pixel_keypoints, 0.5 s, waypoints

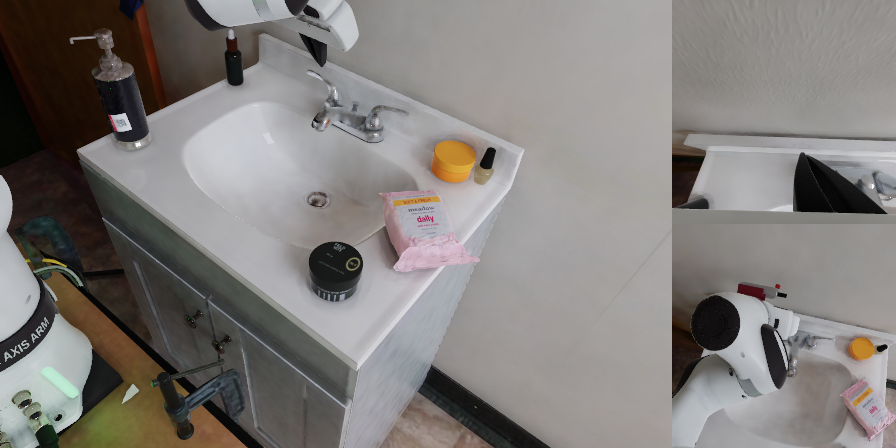R -28 -328 921, 24 37 90, 78 48 -40, 0. Camera 527, 6 -69 -72

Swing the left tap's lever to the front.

R467202513481266512489271512
